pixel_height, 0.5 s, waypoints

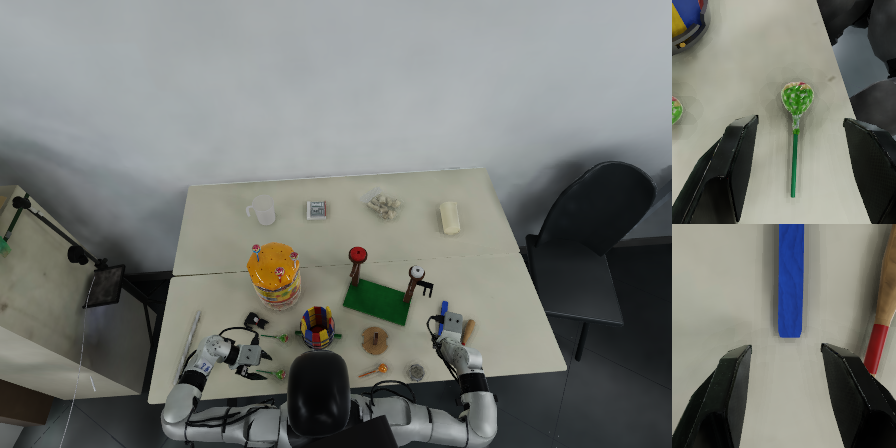R 317 1107 348, 13 87 48, 96 1 -27, 37. L -196 1101 264, 74 66 -14, -17 -2 -98, 48. Camera 1159, 0 82 57, 100 0 0

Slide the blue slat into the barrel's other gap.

R441338013499502500501 L266368057500500500501
